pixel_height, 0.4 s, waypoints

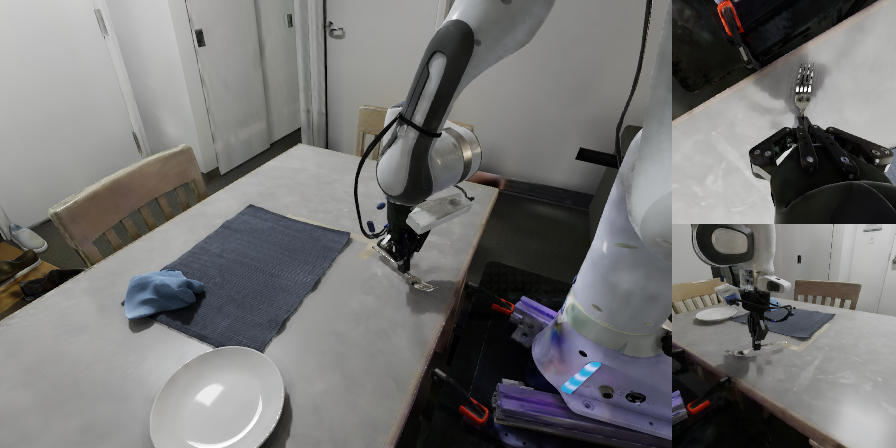R 148 534 618, 7 99 -9, -84 1 -55, 7. Camera 569, 0 56 83, 100 0 0

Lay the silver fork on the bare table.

R400269019499504500493
